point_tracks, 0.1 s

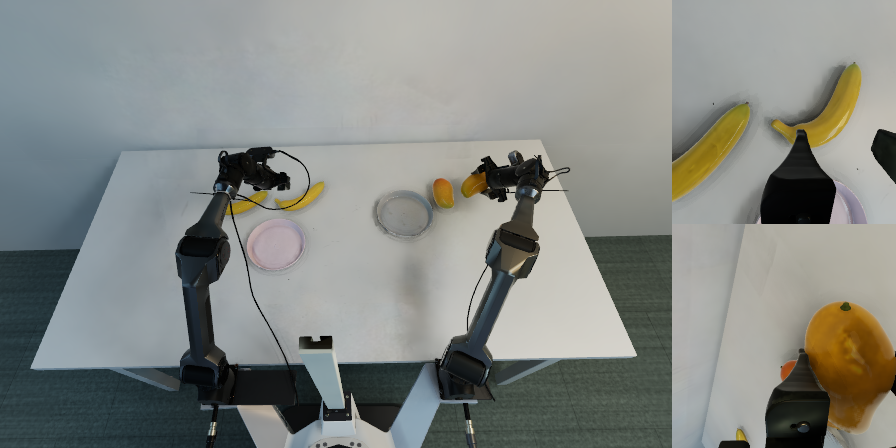R 460 -135 1153, -24 -2 97, 43 89 13, 60. L -180 -120 1125, 33 13 94, 94 3 -34, 57. Camera 995, -3 -54 -84
0: (506.1, 177.9, 1.036)
1: (475.2, 170.2, 1.147)
2: (484.7, 193.0, 1.158)
10: (257.9, 175.8, 1.013)
11: (289.5, 185.5, 1.112)
12: (267.5, 185.6, 1.138)

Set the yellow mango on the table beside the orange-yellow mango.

0: (508.6, 186.0, 1.067)
1: (480.5, 184.1, 1.181)
2: (484.9, 195.0, 1.186)
10: (264.4, 176.3, 1.019)
11: (295.8, 187.8, 1.116)
12: (274.6, 182.8, 1.145)
